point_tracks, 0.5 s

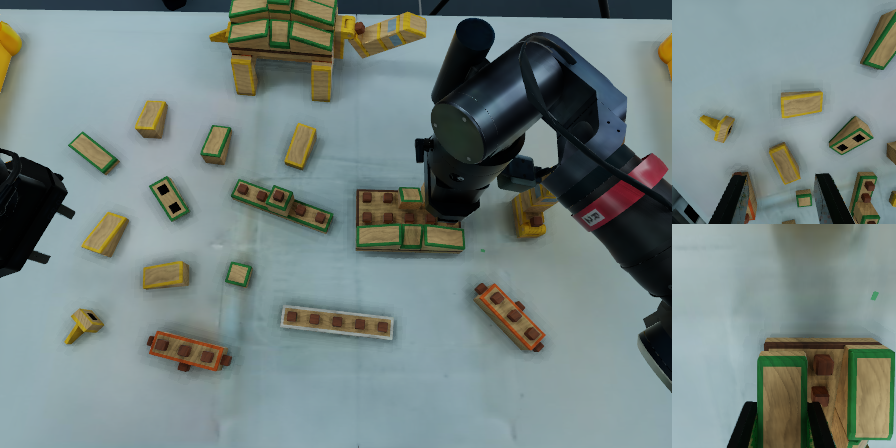R 151 -48 608, -1 29 96, -3 96 -29, 31. L -335 10 486, -1 29 96, 36 -89 27, 47. Camera 623, 1 -29 -96
0: (465.0, 154.2, 0.494)
1: (439.0, 174.8, 0.616)
2: (440.6, 207.6, 0.601)
10: (-40.5, 196.1, 0.371)
11: (63.2, 206.7, 0.495)
12: (31.8, 258.7, 0.477)

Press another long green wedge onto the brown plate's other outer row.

0: (462.7, 157.2, 0.500)
1: (437.9, 186.8, 0.617)
2: (438.5, 199.6, 0.612)
10: (-40.5, 195.9, 0.371)
11: (63.3, 206.4, 0.495)
12: (31.6, 258.9, 0.476)
